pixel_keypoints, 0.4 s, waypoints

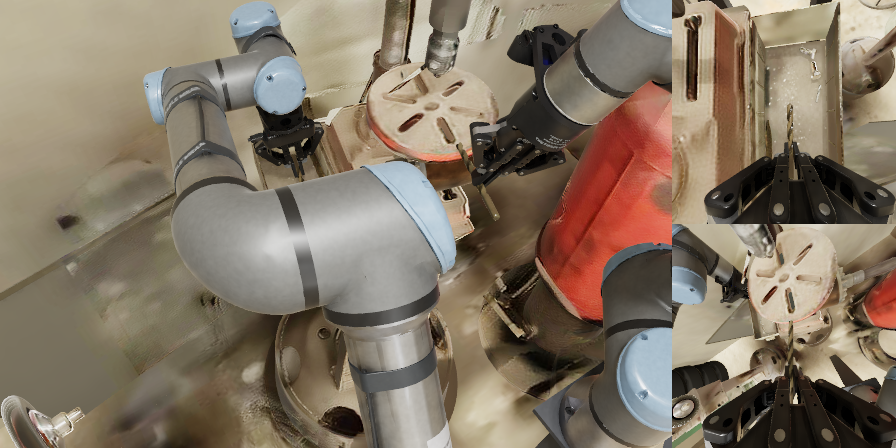R 188 -62 759, -35 43 83, 94 15 32, 9. L -73 -104 1127, 17 67 72, -95 31 -6, 10. Camera 907, 0 -58 -81

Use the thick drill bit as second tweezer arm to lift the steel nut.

R681413480620464498633462495 L453364526462440523472435523
